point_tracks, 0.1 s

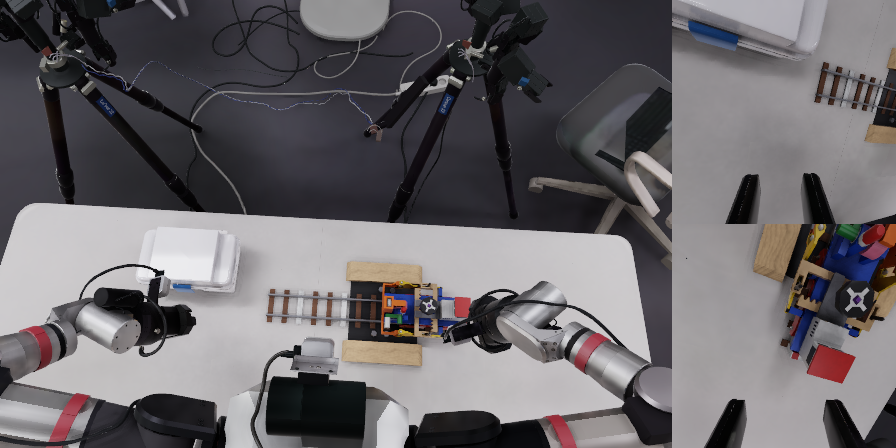R 333 235 1145, -11 29 95, -27 -93 25, 53. L -348 229 1142, 33 17 93, 93 -25 -29, 27. Camera 1358, -1 -37 -93
0: (503.8, 320.9, 1.031)
1: (487.1, 342.2, 1.136)
2: (476.2, 311.0, 1.155)
10: (147.9, 324.8, 1.031)
11: (192.5, 322.2, 1.135)
12: (175.2, 326.1, 1.149)

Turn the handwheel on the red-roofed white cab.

done
